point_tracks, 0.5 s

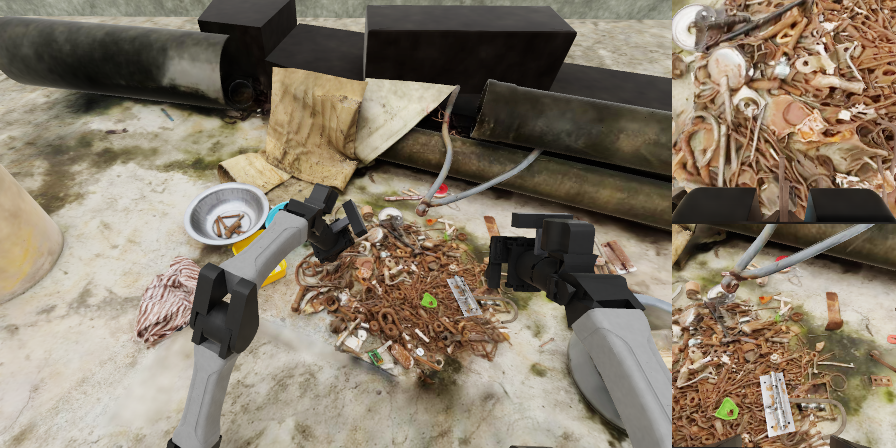R 355 108 713, 2 -13 99, 100 1 -2, 74. L -13 93 913, 47 38 80, 31 78 -55, 5. Camera 848, -1 -64 -76
0: (538.7, 295.2, 0.594)
1: (483.4, 275.5, 0.714)
2: (528.9, 276.2, 0.712)
10: (307.3, 243.7, 0.818)
11: (332.7, 262.7, 0.906)
12: (329.9, 254.8, 0.920)

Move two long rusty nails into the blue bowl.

0: (538.7, 295.2, 0.594)
1: (483.4, 275.6, 0.714)
2: (528.9, 276.3, 0.712)
10: (286.8, 229.4, 0.829)
11: (314.5, 237.2, 0.930)
12: (310.0, 232.6, 0.939)
